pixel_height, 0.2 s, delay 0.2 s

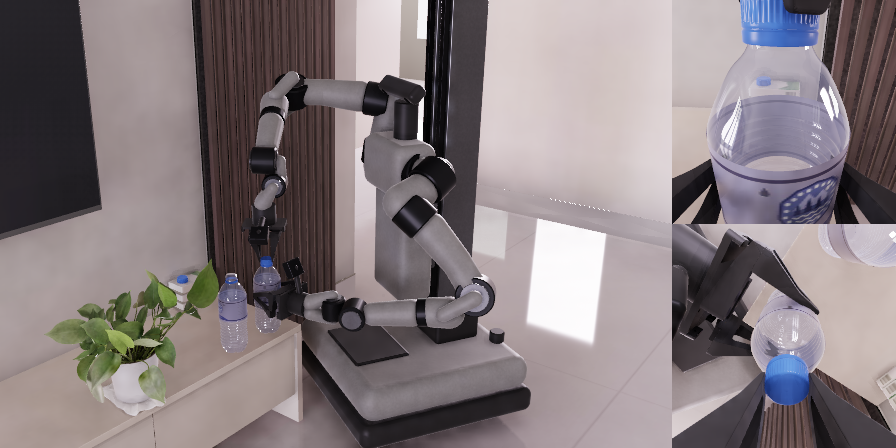R -170 715 1723, 1 100 0, -100 1 5, 28. L -172 810 1725, -79 1 61, 61 0 79, 64. Base. Camera 913, 0 34 94, 100 0 0

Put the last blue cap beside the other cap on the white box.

R266257198500495500490 L267291105500500500489 B500500500
